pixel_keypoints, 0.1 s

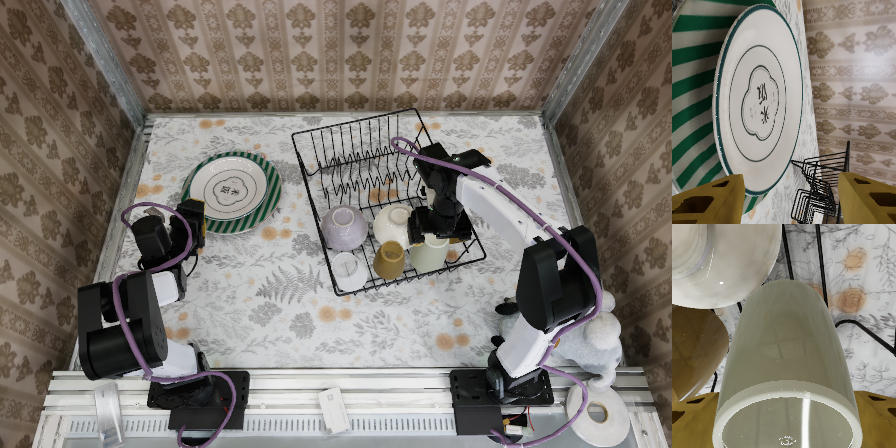R 212 34 975, 1 51 86, 100 -7 3, 65. L -306 -24 1030, 19 -61 77, 15 -76 -63, 43. Camera 992, 0 -49 -87

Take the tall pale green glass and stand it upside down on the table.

R620478442595518455616516455 L337535456367472469368512467
